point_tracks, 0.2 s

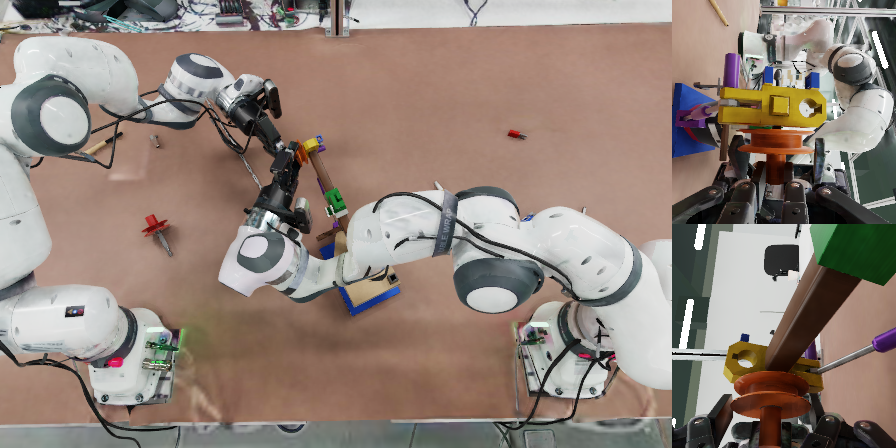R -96 -167 949, 32 -87 38, 6 42 91, 64. L -119 -162 946, 67 70 -25, 3 -36 -93, 15. Camera 1042, -1 -34 -94
0: (276.7, 196.2, 0.903)
1: (293.2, 143.3, 0.911)
2: (298.4, 163.7, 0.986)
10: (254.7, 123.9, 0.976)
11: (285.3, 152.0, 0.930)
12: (286.6, 159.7, 0.962)

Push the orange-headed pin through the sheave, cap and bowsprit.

0: (275.8, 196.8, 0.902)
1: (293.3, 149.1, 0.929)
2: (296.0, 159.4, 0.968)
10: (257.2, 124.0, 0.981)
11: (287.4, 152.8, 0.938)
12: (288.2, 157.5, 0.956)
